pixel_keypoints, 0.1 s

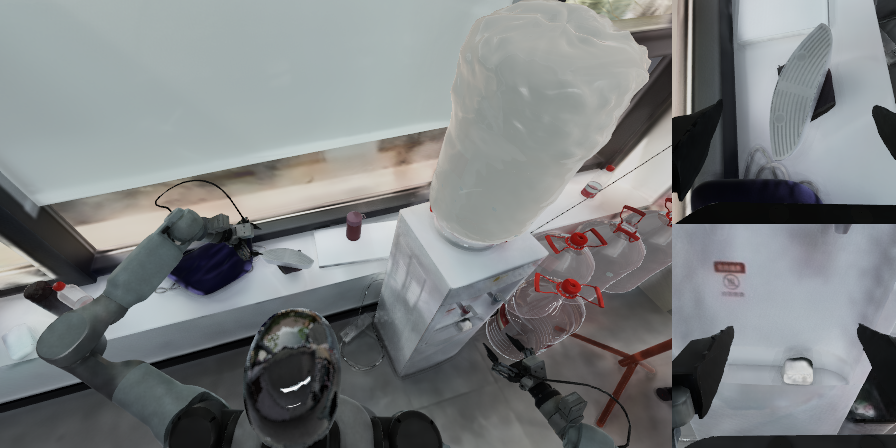R 477 345 915, -31 -53 79, 94 -30 17, 76. L -268 63 1109, 54 20 82, 15 93 -33, 92. Camera 1529, 0 -64 -77

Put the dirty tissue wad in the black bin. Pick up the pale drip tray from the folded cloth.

R687731533644685530668670529 L412508521433544517435501522
